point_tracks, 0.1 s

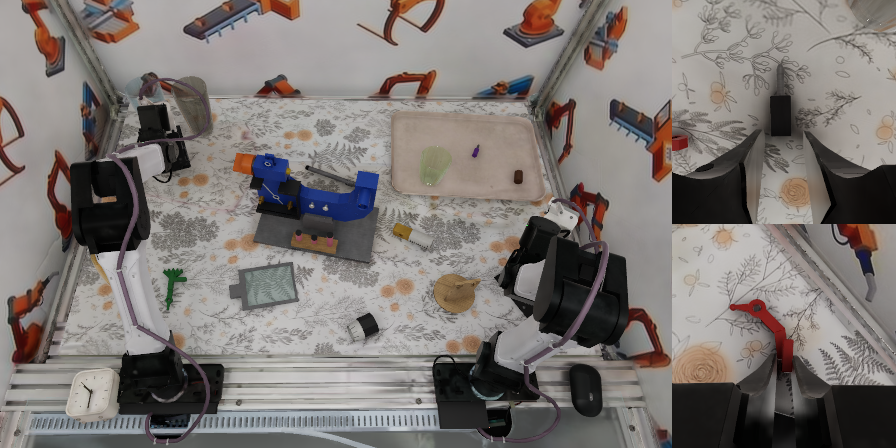R 467 70 1043, 63 -25 73, 74 48 -47, 11. L -401 -154 1150, -22 -22 95, 96 -24 16, 31. Camera 954, 2 -49 -87
0: (525.2, 272.5, 0.955)
1: (536.5, 251.5, 1.050)
2: (549.5, 258.5, 1.035)
10: (168.6, 167.0, 1.036)
11: (185.1, 159.9, 1.155)
12: (164.3, 164.4, 1.146)

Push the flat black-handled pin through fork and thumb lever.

0: (525.2, 272.5, 0.955)
1: (538.7, 252.7, 1.048)
2: (547.1, 257.2, 1.038)
10: (168.4, 166.9, 1.044)
11: (184.8, 158.4, 1.162)
12: (164.1, 163.0, 1.154)
